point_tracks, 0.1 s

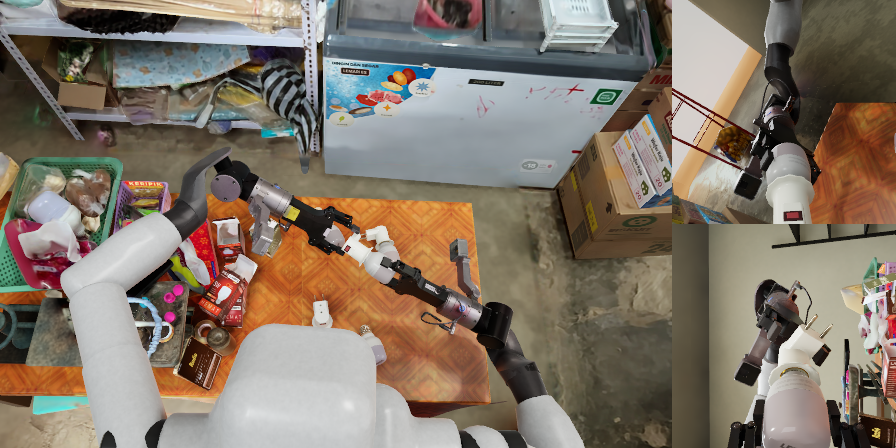R 97 91 1077, -89 -46 -4, -26 43 86, 50. L 19 30 1089, 87 47 17, -49 73 47, 54. Camera 1240, 0 -43 -90
0: (436.7, 296.4, 1.082)
1: (390.3, 262.8, 1.047)
2: (378.4, 275.3, 1.107)
10: (293.2, 211.0, 1.069)
11: (336.3, 251.7, 1.107)
12: (354.3, 225.5, 1.072)

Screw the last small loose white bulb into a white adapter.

0: (445.2, 299.3, 1.085)
1: (397.5, 266.6, 1.059)
2: (388.4, 276.4, 1.111)
10: (288.4, 208.6, 1.068)
11: (331.8, 249.3, 1.107)
12: (349.7, 222.8, 1.071)
